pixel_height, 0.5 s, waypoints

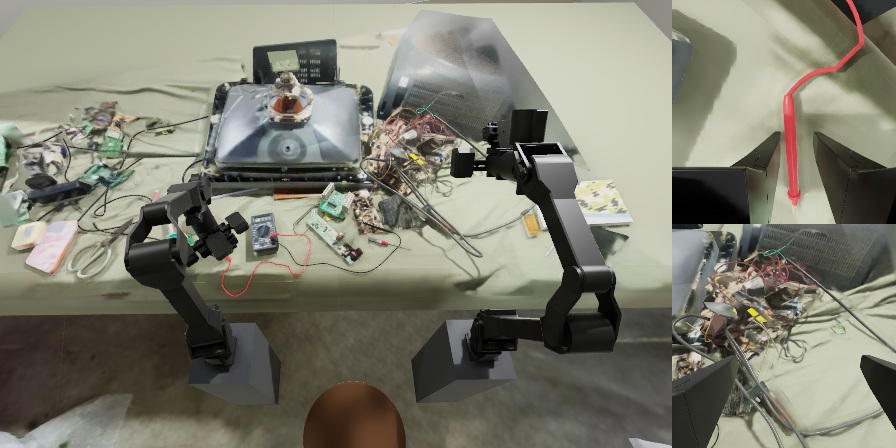R 336 601 561, -4 67 74, 100 2 3, 86. L -318 859 457, 5 100 -6, -77 0 -64, 23. Camera 874, 0 84 54, 100 0 0

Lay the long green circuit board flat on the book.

R481160273500500500500 L220250027500500500499
